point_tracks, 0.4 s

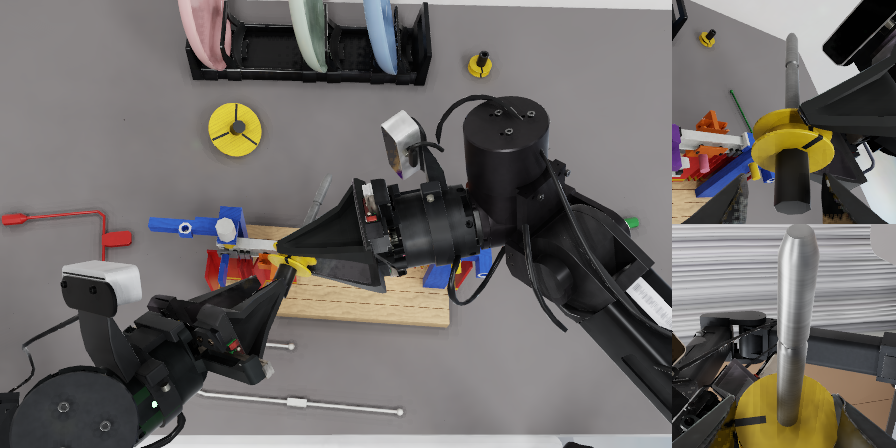R -31 27 511, -98 19 11, 18 41 89, 39. L -60 54 494, 62 -50 61, 71 2 -71, 29. Camera 853, 4 -42 -91
0: (441.1, 229.2, 0.498)
1: (289.7, 243.4, 0.484)
2: (306.2, 269.0, 0.537)
10: (140.6, 390.2, 0.421)
11: (280.6, 294.4, 0.476)
12: (243.1, 288.4, 0.511)

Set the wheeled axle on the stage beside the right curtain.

0: (441.0, 229.2, 0.498)
1: (295.5, 252.4, 0.502)
2: (301.1, 261.1, 0.520)
10: (158.2, 377.7, 0.428)
11: (295.4, 286.0, 0.483)
12: (258.4, 280.3, 0.517)
